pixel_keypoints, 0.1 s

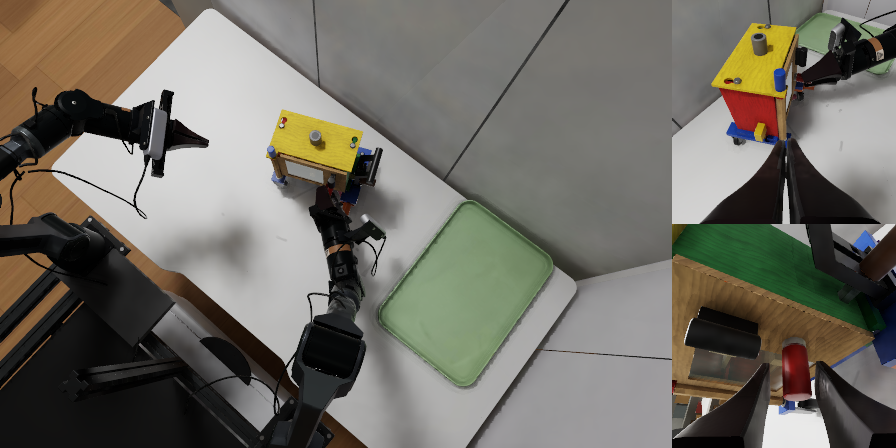R -20 -62 1110, -19 -87 46, 45 34 83, 32. L -258 -156 971, 85 15 51, -5 98 -21, 2. Camera 1191, 0 -22 -98

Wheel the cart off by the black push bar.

R505545489488463488502478492 L300355500365387500366370500
